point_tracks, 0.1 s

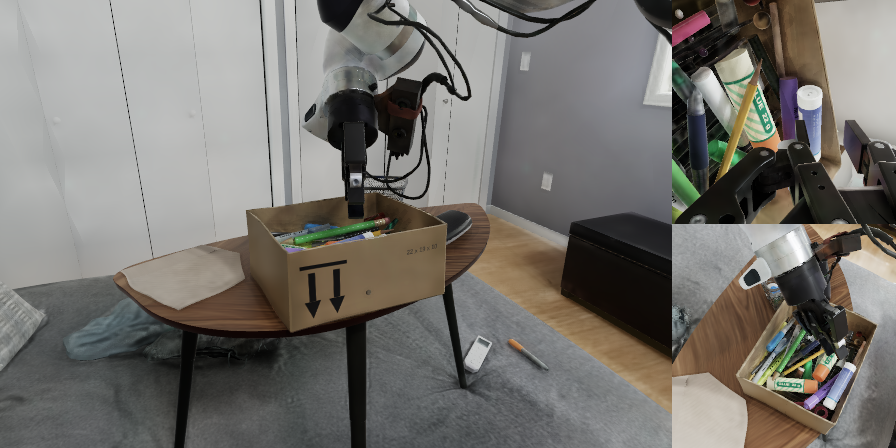R 27 -28 619, 2 87 -50, -2 -50 -87, 33. Camera 309, -4 -95 -32
0: (352.5, 134.9, 0.679)
1: (355.6, 213.5, 0.642)
2: (356.4, 192.5, 0.597)

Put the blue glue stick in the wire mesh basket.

0: (343.1, 135.4, 0.693)
1: (345.3, 210.7, 0.649)
2: (347.1, 187.5, 0.604)
